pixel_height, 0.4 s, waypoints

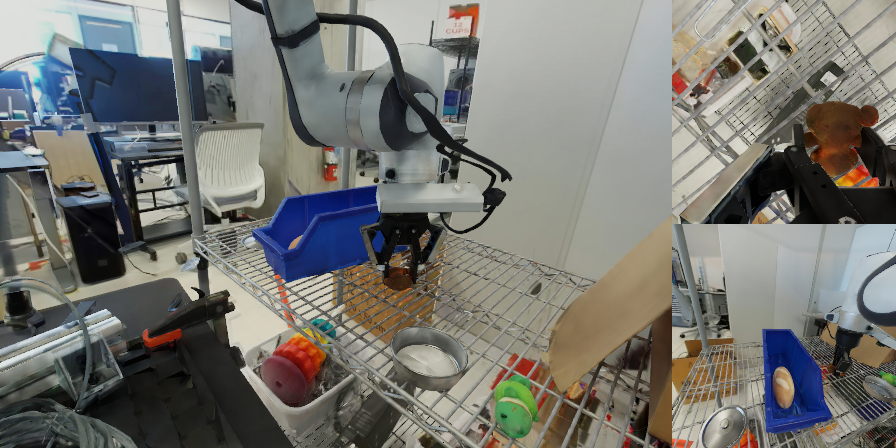R 116 283 514, 2 100 -1, -100 2 -7, 43. Camera 333, 1 35 94, 100 -3 0

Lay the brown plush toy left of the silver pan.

R397298049502532502460
